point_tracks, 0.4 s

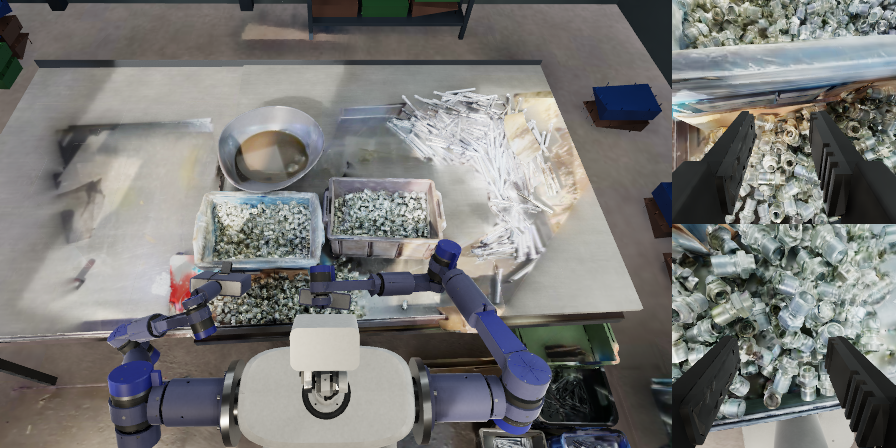R -27 238 1301, 4 15 99, 99 11 -5, 41. L -316 160 1256, 11 -10 99, 99 5 -10, 26. Camera 1334, 1 -52 -85
0: (325.4, 299.0, 1.182)
1: (318.3, 296.6, 1.303)
2: (337.0, 298.9, 1.299)
10: (219.4, 284.8, 1.137)
11: (241.6, 275.8, 1.254)
12: (227.4, 274.8, 1.259)

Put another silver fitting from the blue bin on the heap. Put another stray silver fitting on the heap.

0: (367.3, 300.3, 1.187)
1: (356.5, 299.3, 1.307)
2: (375.3, 301.7, 1.303)
10: (229.8, 250.9, 1.180)
11: (247.4, 242.5, 1.298)
12: (233.9, 241.3, 1.299)
